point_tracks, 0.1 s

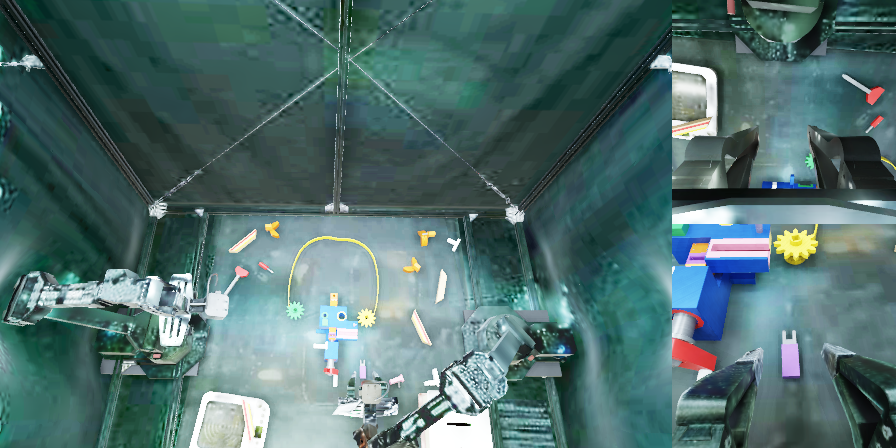R 77 416 1120, -2 -55 84, 100 0 3, 41. L -334 217 951, 6 43 90, -1 -90 44, 40. Camera 1231, 2 -44 -90
0: (368.3, 419.9, 1.020)
1: (353.1, 378.1, 1.119)
2: (375.5, 377.9, 1.121)
10: (168.4, 305.0, 0.843)
11: (192.5, 305.7, 0.964)
12: (188.8, 331.8, 0.938)

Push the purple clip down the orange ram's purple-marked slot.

0: (366.6, 415.5, 1.042)
1: (353.1, 374.5, 1.141)
2: (374.1, 374.5, 1.142)
10: (168.3, 305.0, 0.843)
11: (192.5, 305.5, 0.964)
12: (188.8, 331.9, 0.938)
